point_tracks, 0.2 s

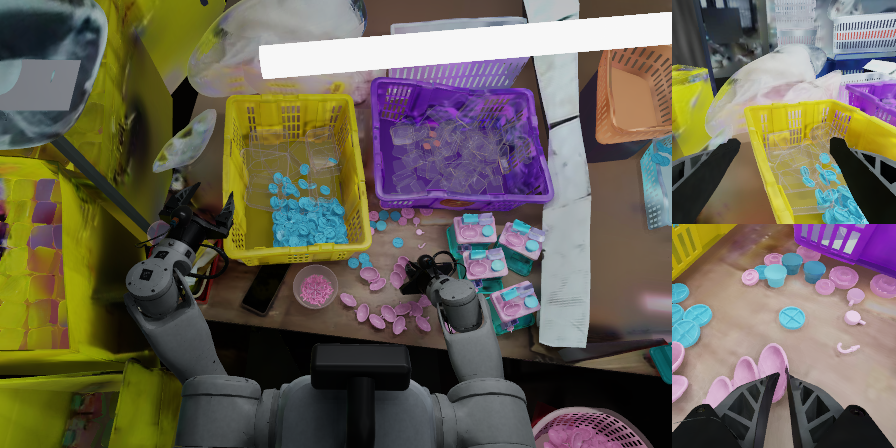R 201 111 1216, -30 -27 91, 89 -41 17, 11. L -270 -74 972, 26 -76 59, 96 26 -9, 82. Camera 1188, 0 -40 -92
0: (431.0, 281.5, 1.106)
1: (404.3, 267.0, 1.213)
2: (414.2, 262.1, 1.218)
10: (188.0, 232.7, 0.901)
11: (235.1, 196.5, 0.967)
12: (191.5, 184.5, 0.976)

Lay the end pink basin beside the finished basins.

0: (431.2, 281.6, 1.105)
1: (406.2, 266.4, 1.213)
2: (412.7, 263.2, 1.217)
